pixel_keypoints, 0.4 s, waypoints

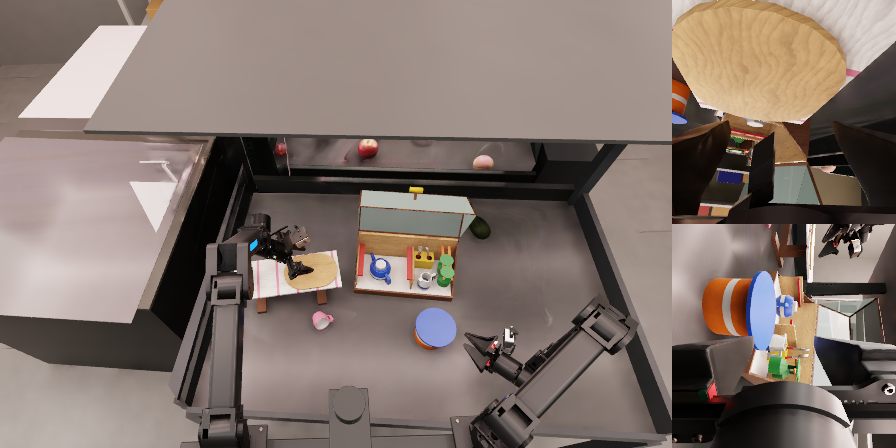R 368 328 1087, -71 -42 57, -18 -68 -72, 63. L -95 108 1213, 71 26 66, -33 -70 63, 83. Camera 1219, -2 -57 -82

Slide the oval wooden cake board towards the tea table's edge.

R672716500630686503632664497 L439544514464537515475577511
